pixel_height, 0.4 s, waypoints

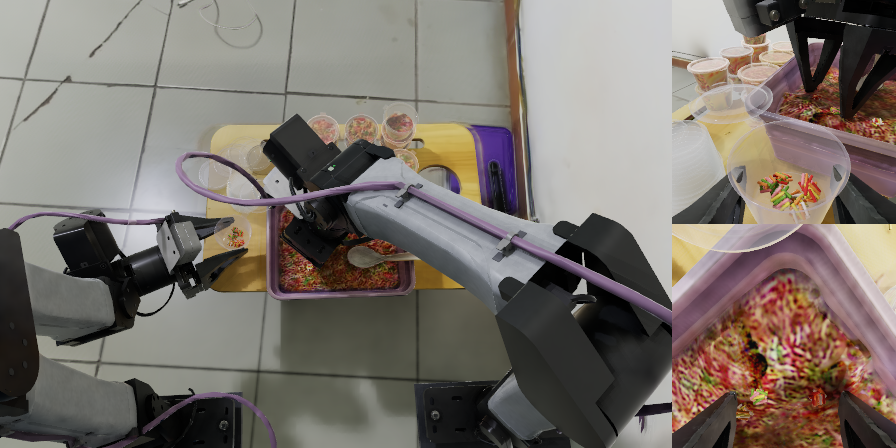R -17 660 196, -18 98 7, 59 5 80, 53. L -138 651 185, 89 16 44, 44 0 -90, 44. Camera 727, 2 95 30, 100 -2 0

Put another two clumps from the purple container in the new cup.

R317233065499500499496 L232238075500500500499
